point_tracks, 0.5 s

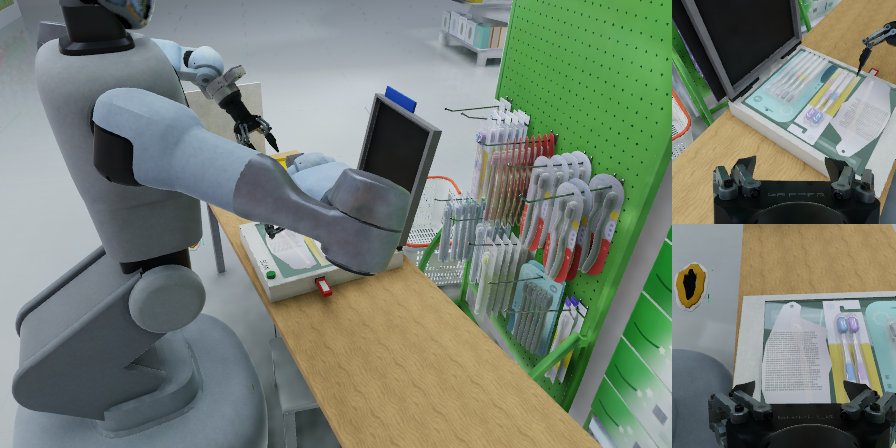R -111 25 1210, -23 40 89, 92 -21 33, 96. L -188 -193 1384, 57 82 11, -52 46 -72, 76. Camera 1229, 0 -84 -54
0: (298.5, 213.7, 1.103)
1: (267.8, 239.1, 1.191)
2: (312.6, 229.1, 1.229)
10: (243.9, 119.2, 1.370)
11: (258.1, 161.4, 1.349)
12: (279.3, 149.1, 1.418)

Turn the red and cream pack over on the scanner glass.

0: (297.9, 217.6, 1.109)
1: (266.7, 242.6, 1.196)
2: (312.4, 232.4, 1.235)
10: (243.9, 119.2, 1.370)
11: (258.2, 161.4, 1.349)
12: (279.3, 149.1, 1.418)
